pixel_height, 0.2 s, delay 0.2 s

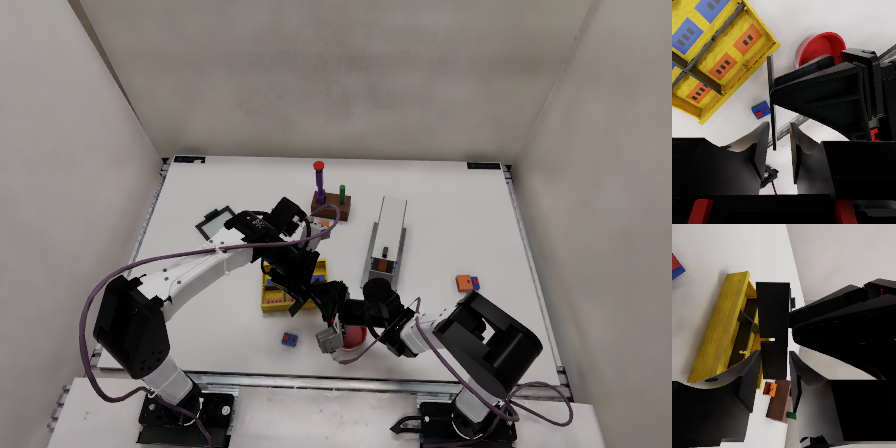R -59 850 370, -95 23 19, -17 -94 31, 27. L -89 824 368, 39 92 3, 78 -31 -54, 23. Camera 968, -1 83 56, 100 1 0

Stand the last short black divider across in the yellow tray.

R314296118500500500473 L299298128497499502501
